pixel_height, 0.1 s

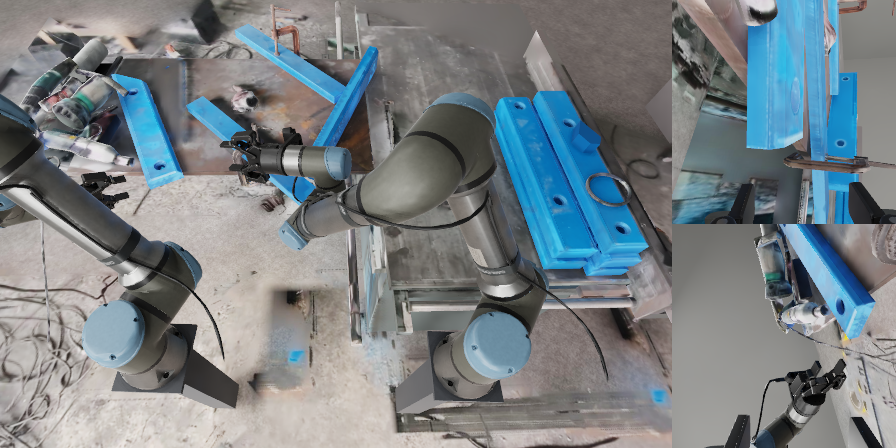R -262 727 651, -94 23 27, 16 95 -28, 65. L -605 887 666, 78 31 55, 26 -95 17, 64. Camera 955, 2 85 52, 100 -2 0

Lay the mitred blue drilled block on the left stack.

R211161223499500503501 L133184035514499479501
